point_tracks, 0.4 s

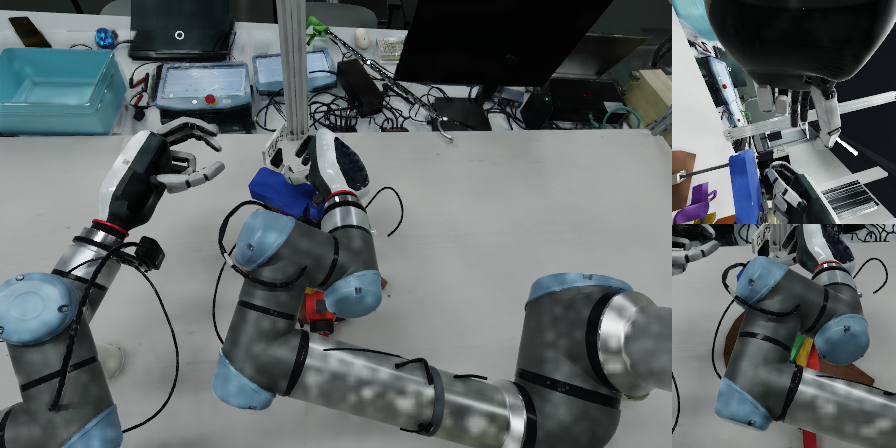R -83 -125 748, -86 -16 49, 41 -79 45, 29, tips -29 113 189, -30 157 190, -52 159 185, -19 106 114, -62 116 85. L -211 -123 625, 86 -43 -27, 26 83 -48, 59, tips -66 -93 182, -64 -170 185, -84 -159 173, -37 -102 119, -79 -117 77. Camera 844, 5 -50 -86
0: (346.8, 166.9, 0.689)
1: (289.1, 170.5, 0.737)
2: (300.3, 153.0, 0.759)
3: (-0.029, 0.113, 0.189)
4: (-0.030, 0.157, 0.190)
5: (-0.052, 0.159, 0.185)
6: (-0.019, 0.106, 0.114)
7: (-0.062, 0.116, 0.085)
10: (158.2, 183.9, 0.658)
11: (212.8, 169.0, 0.606)
12: (208.2, 134.4, 0.644)
13: (-0.066, -0.093, 0.182)
14: (-0.064, -0.170, 0.185)
15: (-0.084, -0.159, 0.173)
16: (-0.037, -0.102, 0.119)
17: (-0.079, -0.117, 0.077)

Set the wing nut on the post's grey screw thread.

0: (351.8, 167.3, 0.684)
1: (292.6, 172.1, 0.730)
2: (305.3, 152.1, 0.755)
3: (-0.029, 0.114, 0.189)
4: (-0.030, 0.156, 0.190)
6: (-0.018, 0.106, 0.114)
10: (158.2, 183.9, 0.658)
11: (212.8, 169.4, 0.606)
12: (208.1, 134.0, 0.645)
13: (-0.066, -0.094, 0.181)
